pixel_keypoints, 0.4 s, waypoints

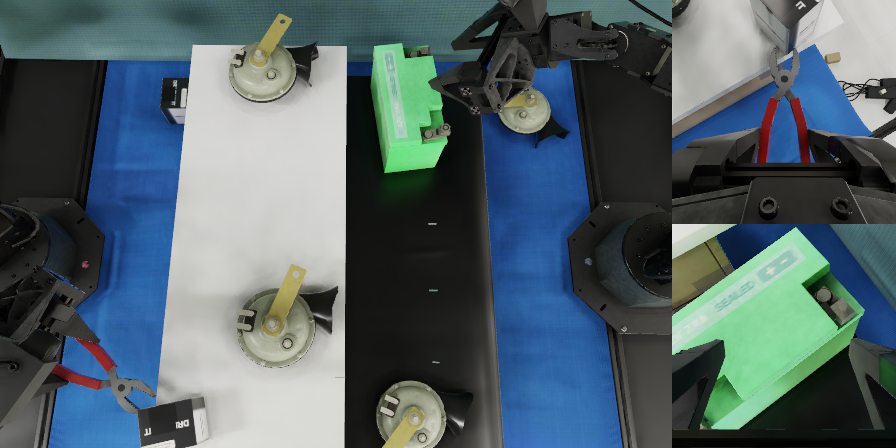R 145 -210 671, -70 -12 70, 49 -80 35, 67. L -288 149 571, 35 46 81, -51 82 -25, 47. Camera 811, 0 -28 -96

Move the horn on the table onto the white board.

R729262510624306522660238519 L133570422215680431254602432
